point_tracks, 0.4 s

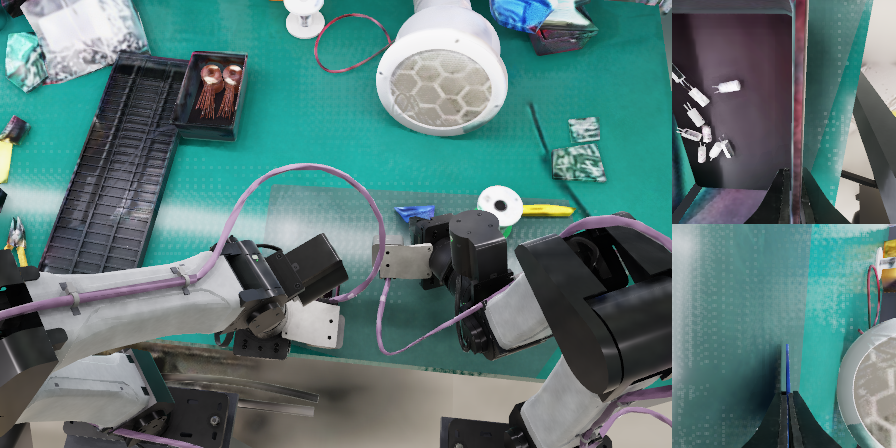R 117 0 883, -34 -47 81, -4 -86 -52, 0. L -88 134 818, -2 28 96, -10 95 -28, 4. Camera 840, 0 -41 -91
0: (458.3, 268.1, 0.785)
1: (416.5, 230.2, 0.888)
2: (416.9, 218.1, 0.878)
10: (262.2, 310.4, 0.702)
11: (269.7, 332.3, 0.814)
12: (272.0, 314.7, 0.821)

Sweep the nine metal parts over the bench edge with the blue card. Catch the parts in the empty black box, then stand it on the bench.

0: (457.8, 268.4, 0.785)
1: (416.0, 230.0, 0.887)
2: (416.3, 218.2, 0.877)
10: (260.9, 310.8, 0.703)
11: (269.8, 332.3, 0.815)
12: (271.7, 317.5, 0.821)
